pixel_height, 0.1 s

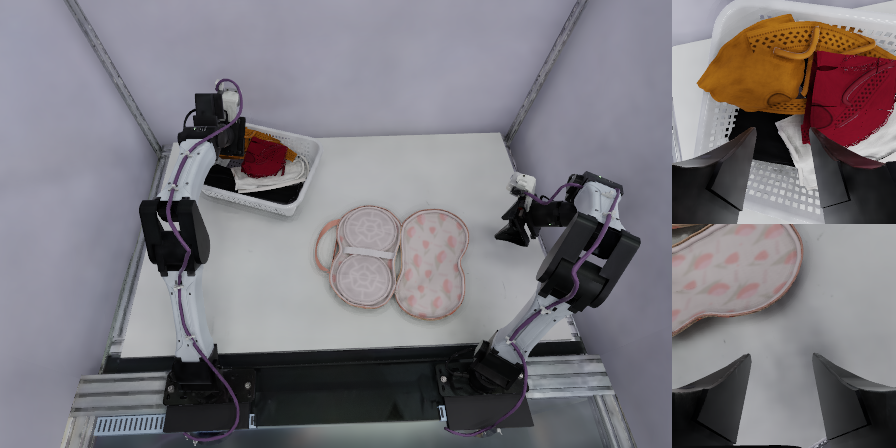R 408 832 515, -69 62 38, 49 1 87, 60. L -298 794 755, 0 66 75, 99 12 -10, 49. Camera 953, -1 85 53, 100 1 0

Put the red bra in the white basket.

R503226121 L220143207501499502501
